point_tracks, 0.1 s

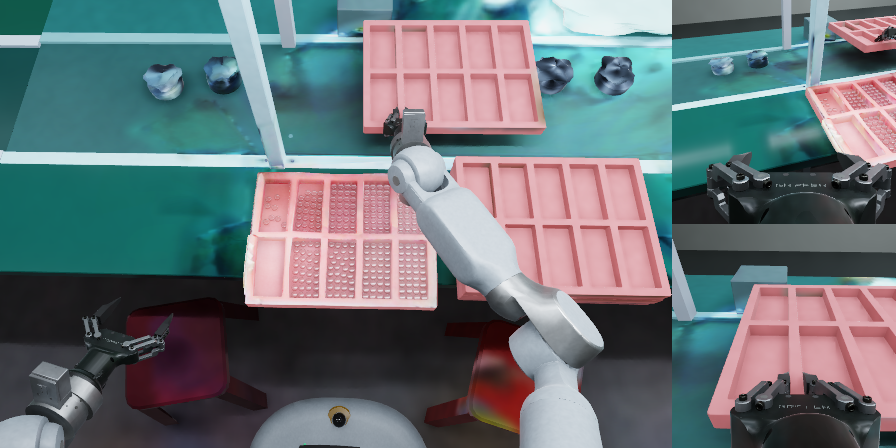R 150 -266 1090, 3 -59 81, 100 1 -3, 16. L -344 148 856, 23 -54 81, 96 25 -10, 102. Camera 1024, -2 -37 -93
0: (405.7, 131.6, 0.993)
1: (393.3, 109.0, 1.091)
2: (408.7, 109.1, 1.090)
10: (105.2, 356.2, 0.758)
11: (177.7, 314.8, 0.849)
12: (115.9, 296.5, 0.862)

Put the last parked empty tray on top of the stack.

0: (406.2, 131.0, 0.992)
1: (396.7, 108.2, 1.089)
2: (406.5, 108.3, 1.088)
